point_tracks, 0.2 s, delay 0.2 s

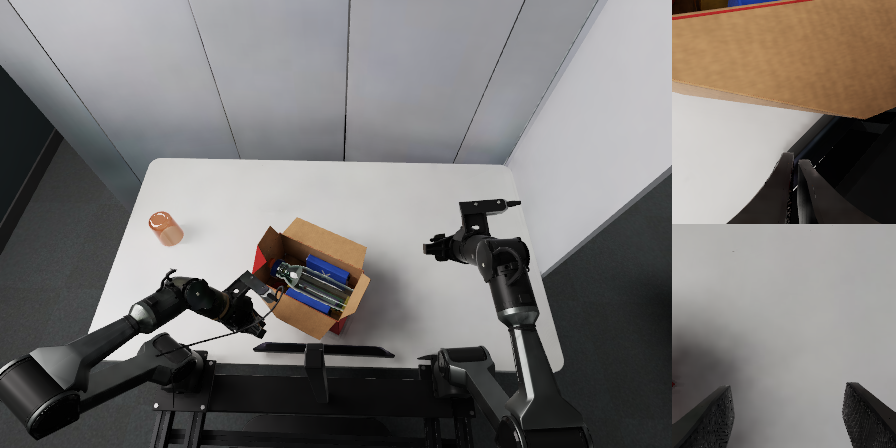R 254 41 809, -2 -4 100, 100 -5 2, 60. L -179 230 870, 45 46 77, 73 32 -61, 0. Camera 978, 0 -51 -86
0: (475.4, 249.2, 0.690)
1: (435.2, 244.0, 0.809)
2: (471.7, 242.2, 0.810)
10: (224.1, 308.2, 0.778)
11: (261.6, 324.9, 0.864)
12: (256.4, 320.8, 0.876)

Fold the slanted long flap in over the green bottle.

0: (475.5, 249.2, 0.689)
1: (435.2, 244.0, 0.809)
2: (471.9, 242.2, 0.810)
10: (238.2, 315.9, 0.738)
11: (271.5, 328.3, 0.835)
12: (266.5, 322.2, 0.845)
